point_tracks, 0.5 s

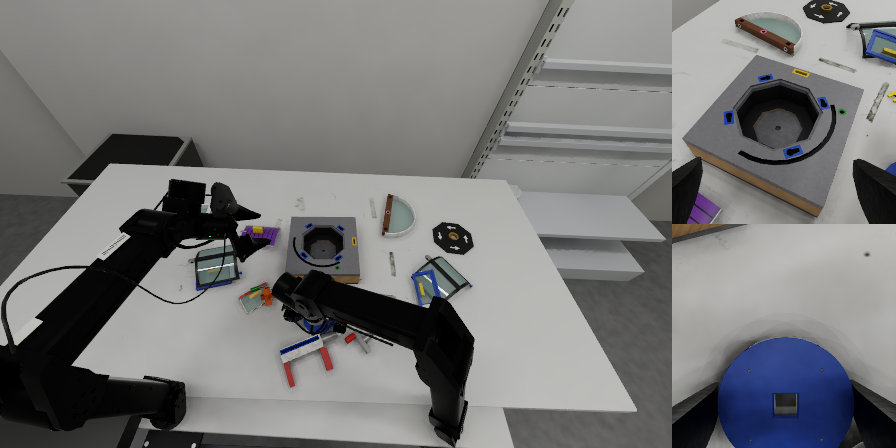R -46 253 733, 2 44 90, 98 18 -11, 80. L -184 12 664, 73 4 69, 48 68 -55, 88. Camera 739, 3 -64 -77
0: (314.7, 311.6, 0.625)
1: (301.0, 314.1, 0.738)
2: (337.0, 322.3, 0.727)
10: (208.9, 227.2, 0.581)
11: (268.2, 244.8, 0.634)
12: (253.5, 214.1, 0.693)

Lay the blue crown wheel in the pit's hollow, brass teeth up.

0: (314.3, 307.8, 0.602)
1: (307.4, 313.1, 0.712)
2: (329.3, 318.1, 0.706)
10: (209.0, 227.2, 0.581)
11: (268.2, 244.7, 0.634)
12: (253.5, 214.0, 0.693)
